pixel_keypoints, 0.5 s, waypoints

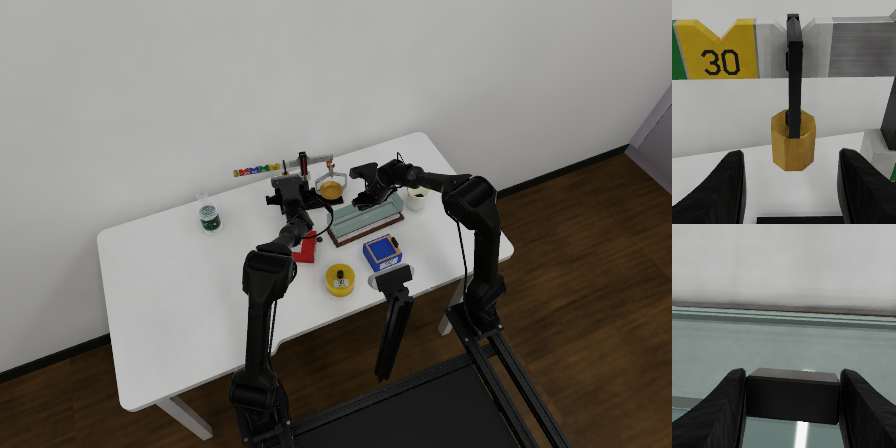R 94 -56 1362, -23 37 90, 88 -32 36, 38. L -147 -125 1346, -23 -62 75, 97 -19 14, 39. Camera 1181, 0 -58 -81

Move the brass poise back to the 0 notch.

R543449505525478506537472503 L457473500462436500440441500
